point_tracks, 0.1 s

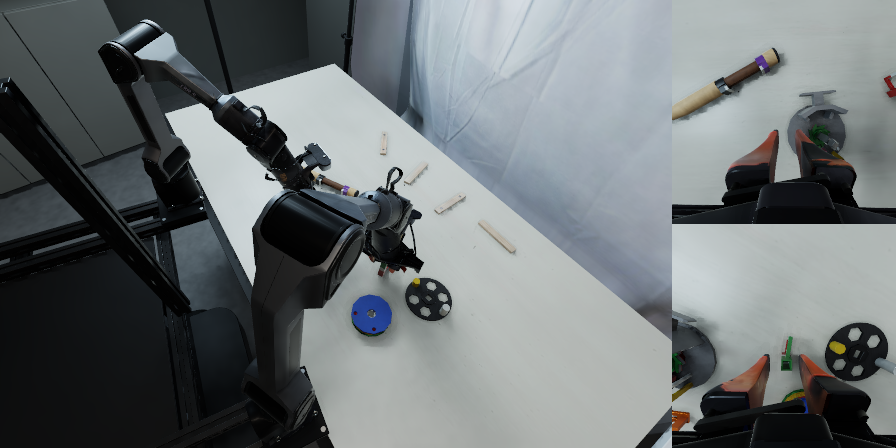R 110 83 743, 9 49 87, 82 46 -34, 34. L -62 -54 804, 31 44 84, 48 70 -54, 18. Camera 688, 1 -61 -79
0: (387.4, 236.5, 0.639)
1: (374.6, 255.1, 0.752)
2: (395.4, 267.0, 0.734)
10: (289.9, 173.8, 0.703)
11: (314.2, 207.1, 0.794)
12: (307.3, 196.7, 0.815)

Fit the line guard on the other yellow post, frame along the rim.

0: (387.8, 236.6, 0.640)
1: (374.8, 255.2, 0.753)
2: (395.7, 267.3, 0.734)
10: (287.9, 153.7, 0.710)
11: (311.4, 189.4, 0.801)
12: (305.2, 179.6, 0.821)
